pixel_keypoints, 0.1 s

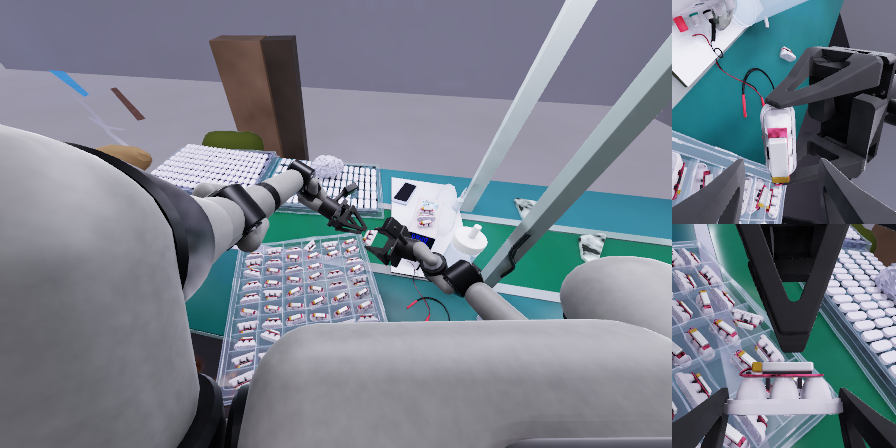R 110 45 664, -73 -18 66, 50 -79 34, 61. L 72 15 665, 83 55 6, 22 -23 -95, 41. Base. Camera 705, 0 -69 -72

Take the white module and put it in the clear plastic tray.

R575538500532537503542509497 L494479503532509496524516508 B500500500
